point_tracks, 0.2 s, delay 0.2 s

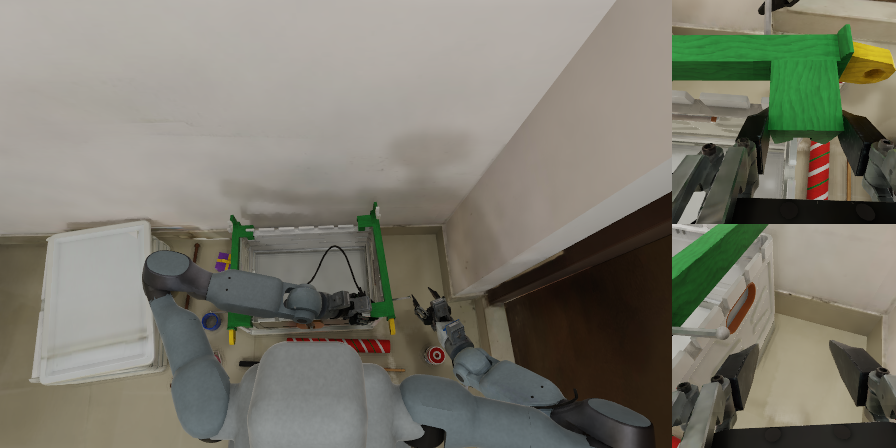R 280 227 1240, -28 -51 81, 93 -36 8, 60. L 124 278 1204, 71 22 67, 11 91 -41, 46. Camera 1568, 2 -37 -93
0: (439.5, 319.4, 1.143)
1: (410.3, 297.8, 1.237)
2: (432.3, 288.5, 1.243)
10: (349.0, 308.5, 1.124)
11: (376.5, 321.6, 1.190)
12: (373.5, 300.9, 1.218)

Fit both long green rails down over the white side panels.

0: (441.2, 321.9, 1.144)
1: (411.9, 299.4, 1.237)
2: (434.3, 291.4, 1.246)
10: (350.0, 309.3, 1.136)
11: (375.4, 315.3, 1.214)
12: (374.7, 308.9, 1.222)
